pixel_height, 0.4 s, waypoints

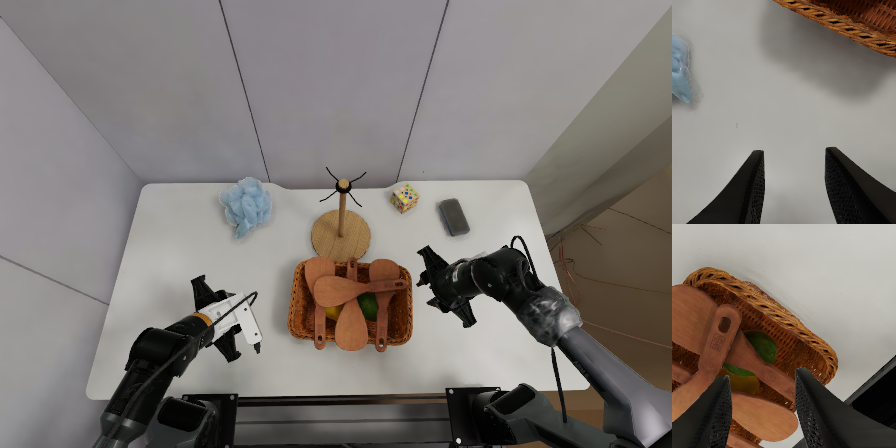R 199 703 207, -22 97 14, 50 23 -83, 35. L -199 710 175, 15 85 50, 43 40 -81, 35. Camera 915, 1 89 46, 100 -1 0

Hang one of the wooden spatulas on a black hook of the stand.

R406280197484530507499 L239303205501507500499
